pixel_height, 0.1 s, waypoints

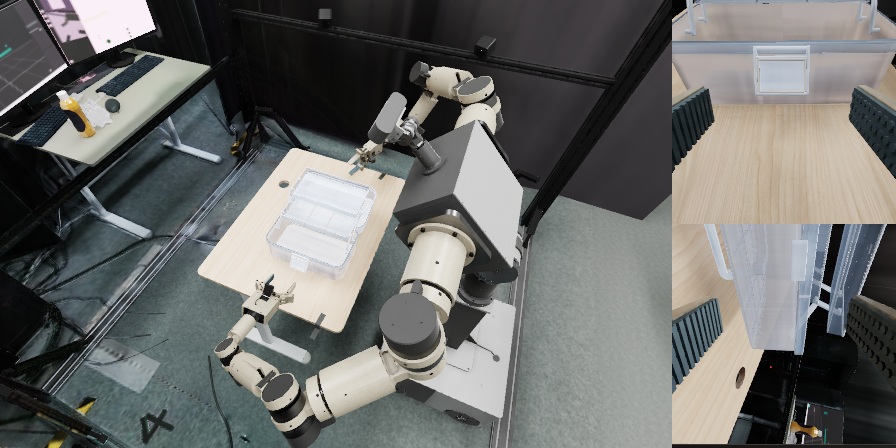R 62 1041 1116, -71 21 -67, -9 -97 -21, 68. L -173 1043 579, 37 38 85, 92 0 -40, 74. Camera 1166, 0 79 62, 100 0 0

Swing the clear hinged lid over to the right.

R350166138500500500507 L284280123501499500501
